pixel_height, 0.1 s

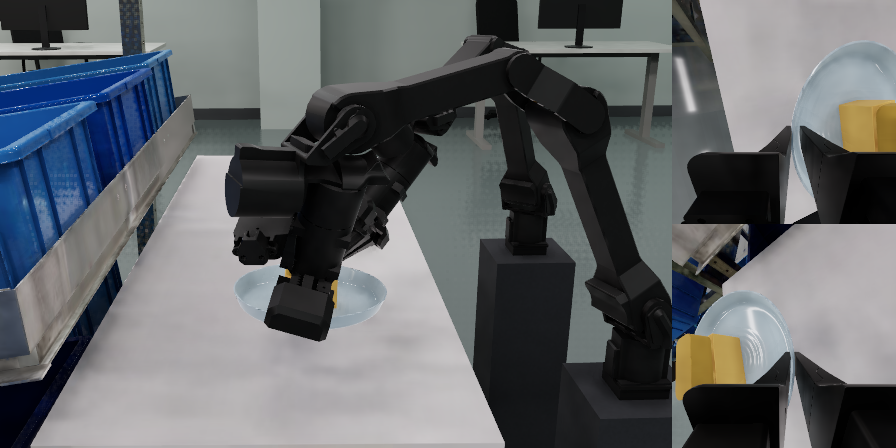R -11 355 980, -60 73 -31, 18 50 85, 2. L -42 354 803, -24 91 33, 13 -31 94, 6. Camera 472, 0 30 95, 100 0 0

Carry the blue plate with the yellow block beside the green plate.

R330258117500499501498 L301310118501500500494
